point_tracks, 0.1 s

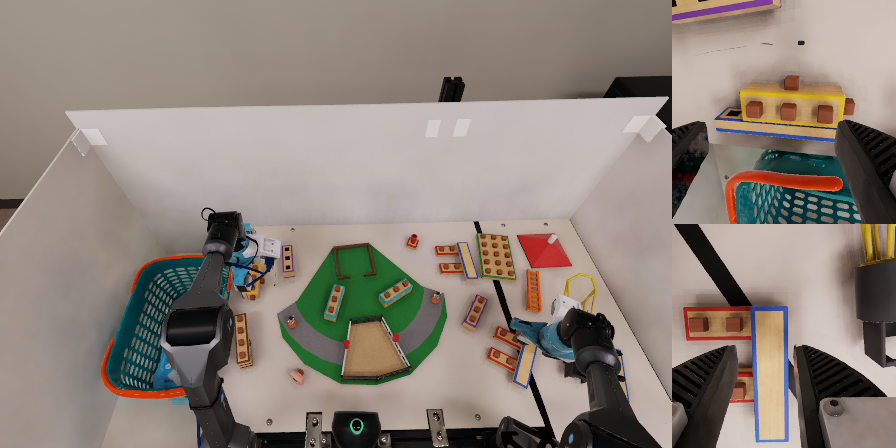R 475 289 825, 14 43 89, 86 39 -33, 37. L -236 119 956, 0 49 87, 1 87 -49, 86. Camera 905, -1 -63 -78
0: (557.5, 338.7, 0.718)
1: (523.5, 339.7, 0.834)
2: (548.8, 351.9, 0.815)
10: (240.0, 248.6, 0.852)
11: (248.3, 285.7, 0.931)
12: (252.4, 249.8, 0.982)

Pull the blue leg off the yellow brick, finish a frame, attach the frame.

0: (557.5, 338.7, 0.718)
1: (523.7, 339.7, 0.834)
2: (548.6, 351.8, 0.815)
10: (240.2, 249.5, 0.858)
11: (248.2, 287.1, 0.934)
12: (252.5, 251.8, 0.988)
